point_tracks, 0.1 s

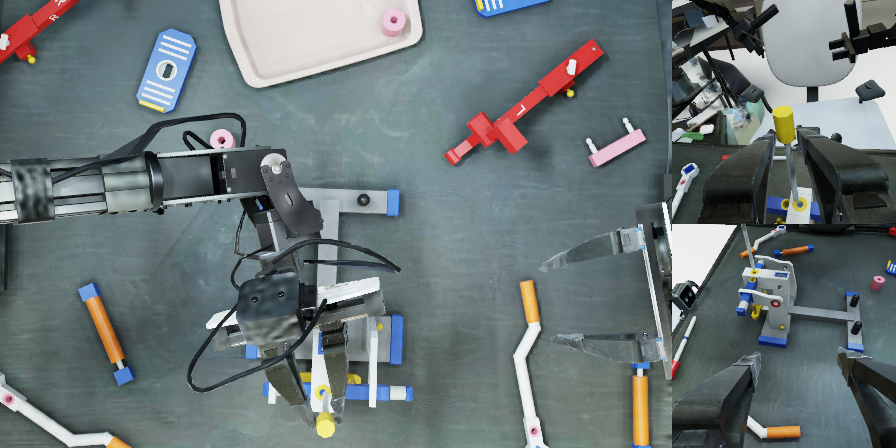R 204 72 687, -91 17 37, -16 -99 4, 58. L -11 167 658, 22 97 9, -97 21 8, 15. Camera 871, 2 -3 -100
0: (699.8, 284.8, 0.643)
1: (564.9, 344.5, 0.685)
2: (550.1, 260.7, 0.689)
10: (293.3, 281.5, 0.647)
11: (304.7, 416.2, 0.659)
12: (342.8, 408.7, 0.656)

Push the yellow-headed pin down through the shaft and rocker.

0: (699.8, 284.7, 0.643)
1: (565.1, 345.0, 0.686)
2: (550.1, 260.1, 0.689)
10: (290.1, 272.5, 0.658)
11: (309.4, 406.0, 0.662)
12: (331.2, 401.5, 0.661)
